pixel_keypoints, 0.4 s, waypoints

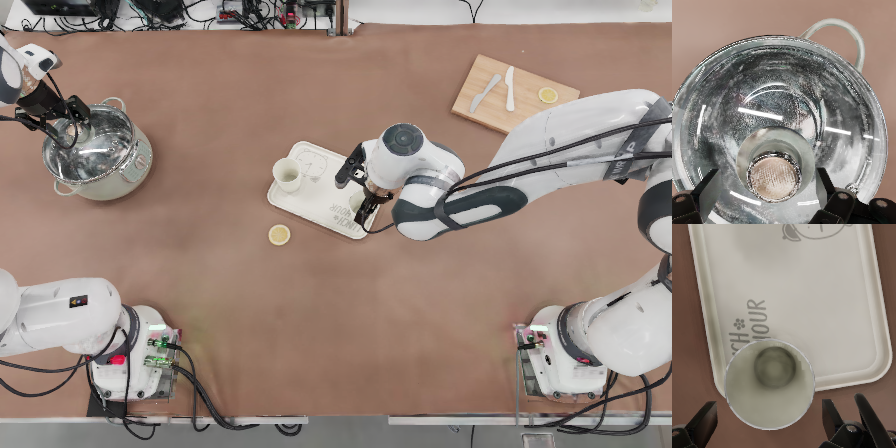R 90 -46 1034, -8 30 95, 53 -79 29, 84. L -664 -235 1010, 1 34 94, 97 -24 8, 75. Camera 1048, -1 -35 -94

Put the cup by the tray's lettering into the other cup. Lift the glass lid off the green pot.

R533445517515496515537446516 L211321516261358513226370514
